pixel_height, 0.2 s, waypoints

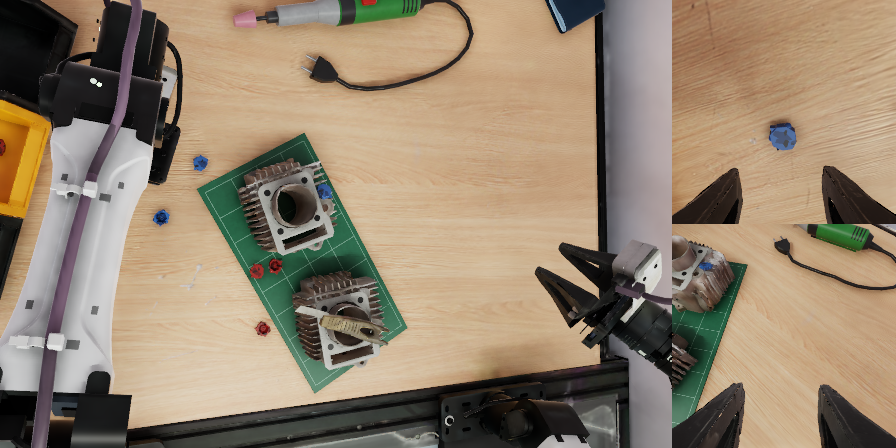R 460 494 -43, -49 64 59, 76 -1 65, 41. L -32 662 93, 0 100 0, 96 0 -28, 42. Camera 714, 33 94 1, 94 -33 0

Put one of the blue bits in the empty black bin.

R556264219500500500501 L130154040501500500500
